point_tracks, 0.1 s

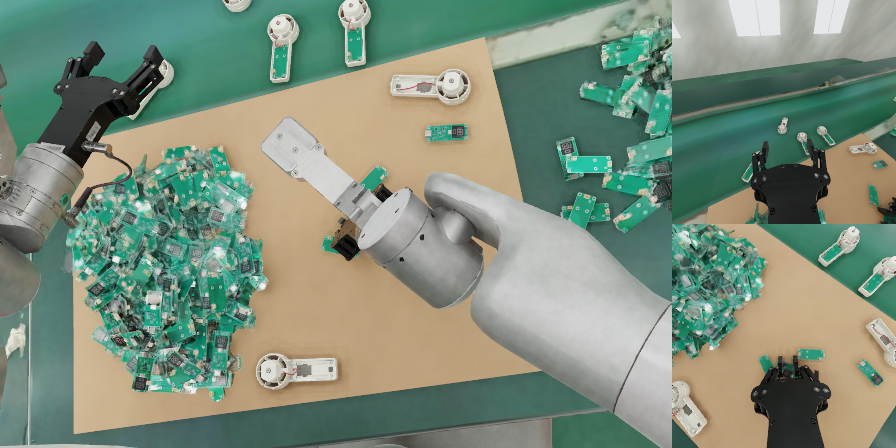R 21 -9 735, -19 -12 98, 62 -78 2, 18. L -225 -174 658, 30 -84 45, 92 15 -35, 71. Camera 701, -28 -26 -93
0: (380.1, 229.4, 0.618)
1: (344.0, 229.2, 0.735)
2: (364.3, 203.7, 0.736)
10: (64.1, 148.3, 0.604)
11: (156.9, 61.0, 0.643)
12: (87.4, 56.3, 0.674)

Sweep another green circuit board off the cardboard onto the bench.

0: (425.5, 251.4, 0.606)
1: (380.1, 254.9, 0.721)
2: (397.4, 227.6, 0.724)
